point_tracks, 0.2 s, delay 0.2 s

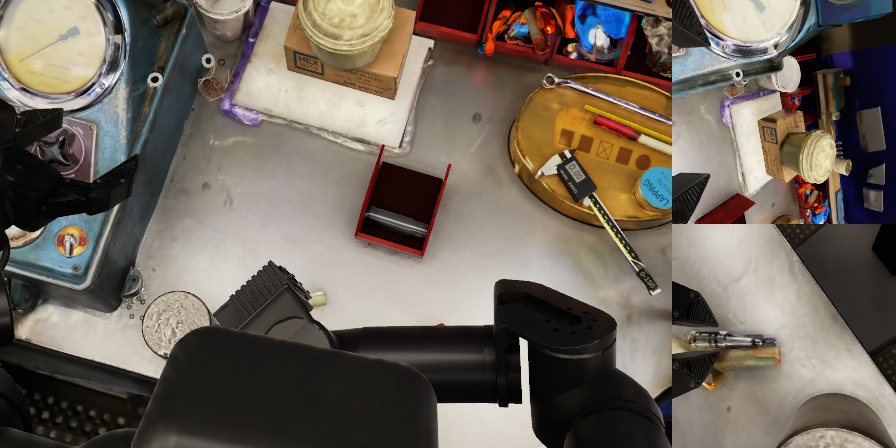R -57 137 1130, 12 19 98, -66 -72 22, 22. L -263 -102 960, 46 -46 76, 84 50 -20, 103. Camera 1156, 0 -30 -95
0: (277.6, 318.6, 1.013)
1: (304.2, 337.2, 1.125)
2: (284.1, 313.9, 1.134)
10: (30.1, 179.9, 0.869)
11: (149.7, 161.5, 0.947)
12: (65.5, 110.2, 0.972)

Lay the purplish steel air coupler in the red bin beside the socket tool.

0: (280.7, 320.9, 1.029)
1: (306.4, 339.5, 1.141)
2: (287.0, 316.8, 1.151)
